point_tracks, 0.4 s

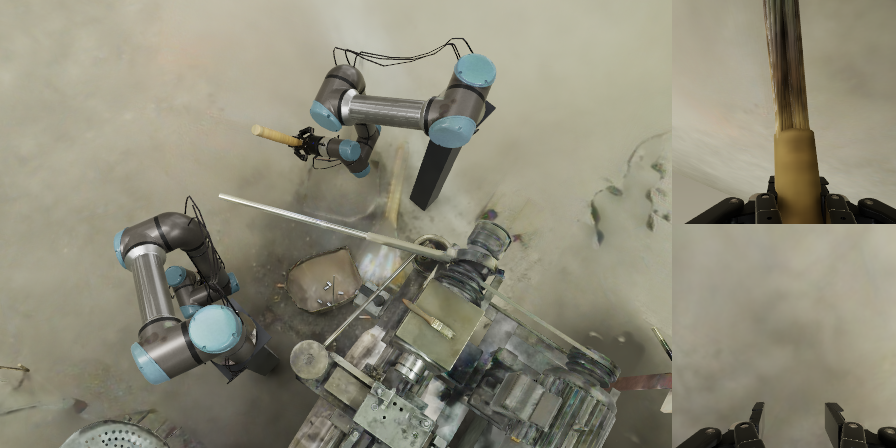R -503 259 2273, 22 25 94, 6 -97 24, 52. L -173 -328 2247, -75 -19 63, -24 97 1, 32. Camera 2389, 0 -31 -95
0: (198.2, 283.7, 2.160)
1: (210.7, 297.0, 2.265)
2: (212.7, 279.2, 2.282)
10: (314.7, 145.1, 2.172)
11: (291.3, 148.3, 2.248)
12: (294.4, 135.7, 2.247)

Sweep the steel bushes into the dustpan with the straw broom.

10: (325.3, 151.1, 2.251)
11: (312.9, 148.2, 2.356)
12: (312.8, 143.5, 2.349)
